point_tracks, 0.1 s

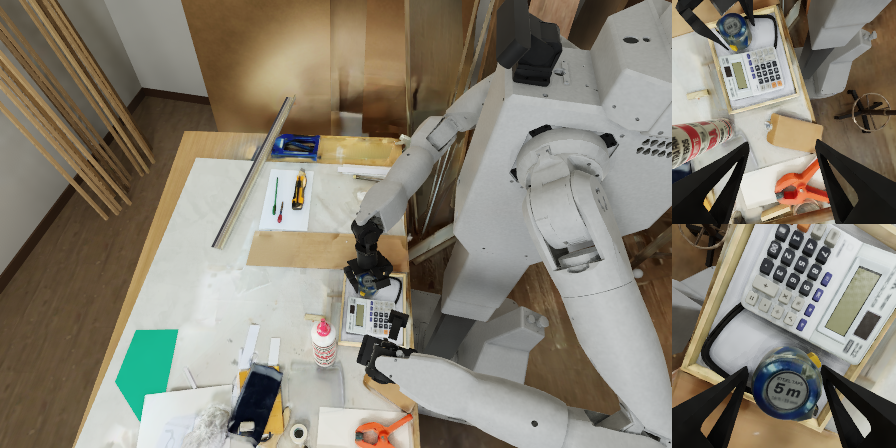R 101 181 1303, 11 79 61, -93 30 -23, 86. L 124 315 1047, 14 22 97, 94 28 -20, 80. Camera 1195, 0 -58 -82
0: (366.9, 254.5, 1.230)
1: (385.5, 278.4, 1.315)
2: (353.3, 290.3, 1.291)
10: (386.1, 358.8, 0.931)
11: (407.6, 361.6, 1.038)
12: (367.8, 347.7, 1.057)

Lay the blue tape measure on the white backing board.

0: (367.6, 248.6, 1.204)
1: (386.5, 273.4, 1.289)
2: (353.6, 285.4, 1.265)
10: (386.1, 358.8, 0.931)
11: (407.8, 361.7, 1.037)
12: (367.7, 347.6, 1.057)
